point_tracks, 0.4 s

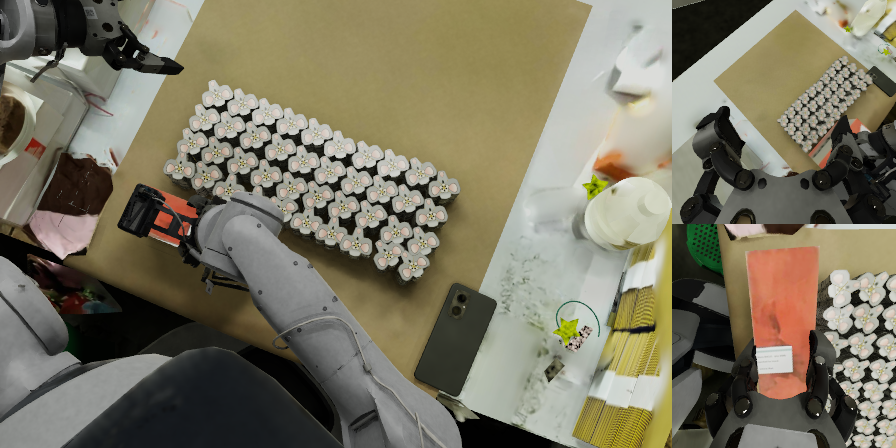R -222 8 1063, -45 -4 89, 39 -91 16, 63. L -217 -255 870, 75 -18 63, 39 90 -19, 121. Camera 1152, 0 -17 -99
0: (216.0, 232.9, 0.956)
1: (182.1, 253.6, 1.056)
2: (204.5, 204.7, 1.069)
10: (71.7, 23.9, 0.794)
11: (184.6, 71.4, 0.857)
12: (147.2, -22.0, 0.884)

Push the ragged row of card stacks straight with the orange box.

0: (216.6, 233.5, 0.957)
1: (178.2, 264.0, 1.055)
2: (209.2, 196.4, 1.074)
